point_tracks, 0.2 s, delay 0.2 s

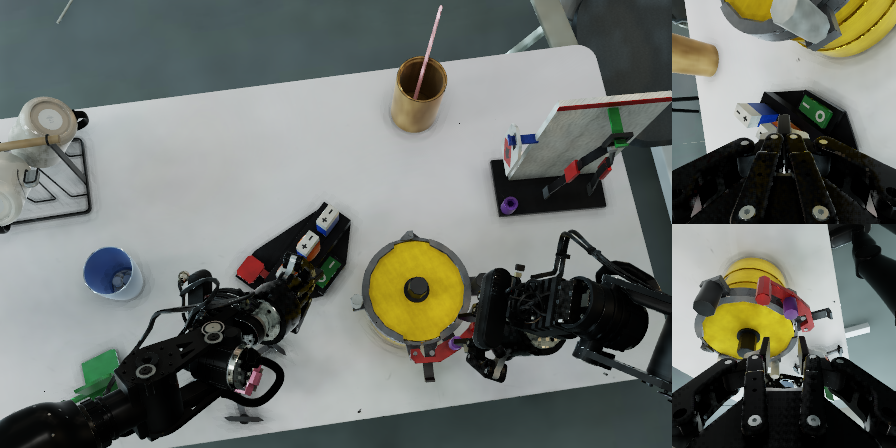R 175 143 993, -39 19 90, -23 93 -29, 32. L -32 76 1118, 41 -32 85, -9 92 39, 0. Camera 1219, 0 -27 -96
0: (521.1, 324.7, 0.886)
1: (469.3, 311.9, 1.001)
2: (462.3, 349.1, 0.986)
10: (276.5, 307.4, 1.016)
11: (314.1, 280.0, 1.122)
12: (315.2, 268.3, 1.114)

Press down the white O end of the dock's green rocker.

0: (517.0, 334.8, 0.890)
1: (466.6, 320.5, 1.006)
2: (461.5, 358.0, 0.992)
10: (282.5, 308.6, 1.021)
11: (319.3, 283.5, 1.129)
12: (320.6, 271.7, 1.121)
